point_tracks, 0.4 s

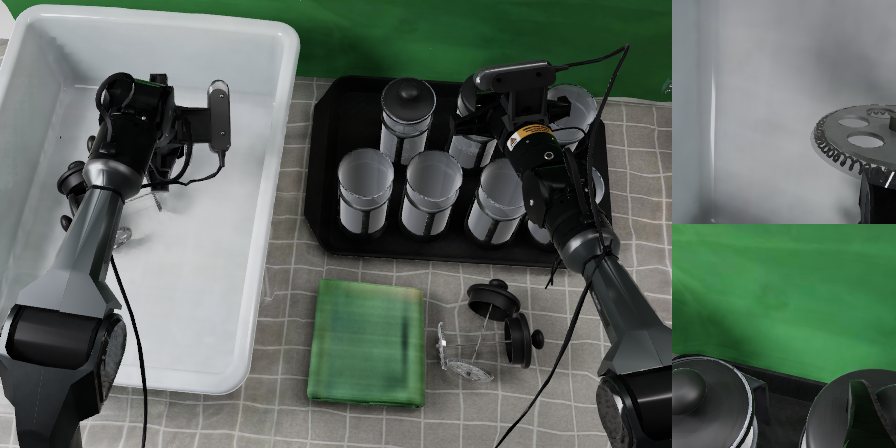R 199 -177 993, -16 -64 75, 98 -17 7, 26. L -222 -106 1026, -8 7 99, 3 100 -7, 4. Camera 1014, 0 -42 -91
0: (524.3, 138.2, 0.903)
1: (474.5, 88.4, 0.991)
2: (509.2, 82.8, 0.995)
10: (153.5, 125.2, 0.906)
11: (167.6, 152.6, 1.025)
12: (167.4, 134.3, 1.027)

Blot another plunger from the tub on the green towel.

0: (520.5, 145.2, 0.917)
1: (481.0, 94.1, 1.006)
2: (496.0, 91.6, 1.007)
10: (153.5, 125.2, 0.906)
11: (167.5, 151.1, 1.025)
12: (167.3, 136.1, 1.026)
